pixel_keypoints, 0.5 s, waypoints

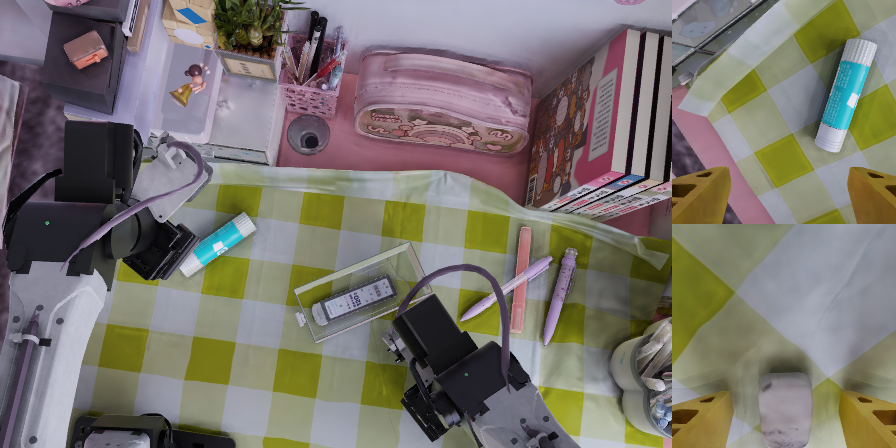R 138 210 918, 2 25 97, 79 -60 14, 53. L -207 -2 844, 6 -5 100, 77 63 -1, 60. Camera 955, 0 -22 -97

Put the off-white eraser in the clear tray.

R623741497596760500619732495 L342504567385547556350471560
